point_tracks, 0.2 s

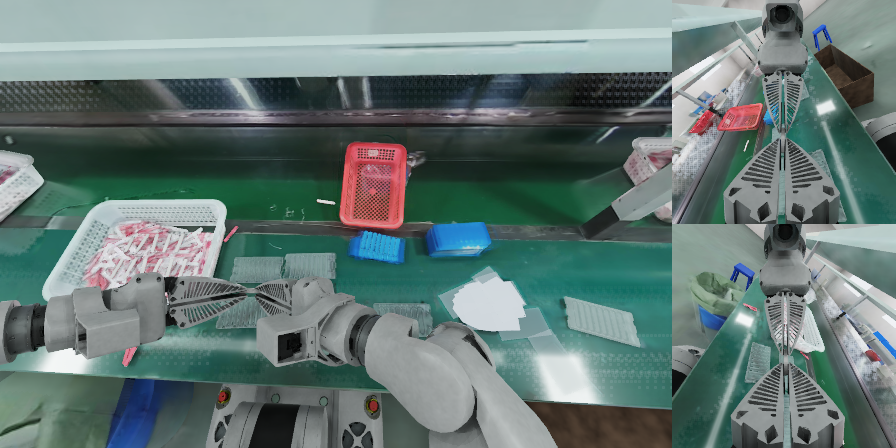R -134 127 487, -70 -4 71, 1 -100 -4, 6. L -179 126 486, 79 -1 62, -1 100 4, 6. Camera 611, -4 -53 -85
0: (303.0, 310.5, 0.401)
1: (263.0, 300.0, 0.487)
2: (263.0, 285.9, 0.486)
10: (159.9, 306.1, 0.412)
11: (238.3, 299.8, 0.486)
12: (238.3, 285.7, 0.485)

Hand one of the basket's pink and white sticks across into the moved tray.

0: (303.0, 310.5, 0.401)
1: (263.0, 298.2, 0.487)
2: (263.1, 287.4, 0.486)
10: (159.2, 305.9, 0.412)
11: (237.6, 305.2, 0.487)
12: (237.5, 279.9, 0.485)
